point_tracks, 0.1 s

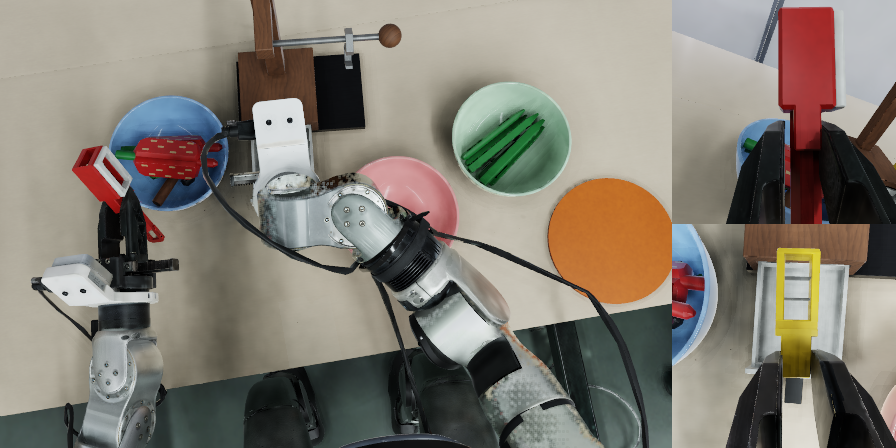R -59 -50 765, -13 -26 96, 99 -11 10, 15. L -216 -25 714, -7 -99 14, 93 -12 -36, 15. Camera 816, 0 -19 -98
0: (288.7, 203.4, 0.650)
1: (265.1, 179.4, 0.763)
2: (297.6, 176.1, 0.767)
10: (125.2, 318.7, 0.698)
11: (135.6, 196.7, 0.708)
12: (107.4, 201.2, 0.721)

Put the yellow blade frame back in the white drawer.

0: (275.0, 200.5, 0.661)
1: (273.2, 181.2, 0.778)
2: (291.4, 180.7, 0.778)
10: (130.6, 318.3, 0.702)
11: (129.2, 197.9, 0.714)
12: (113.3, 201.3, 0.721)
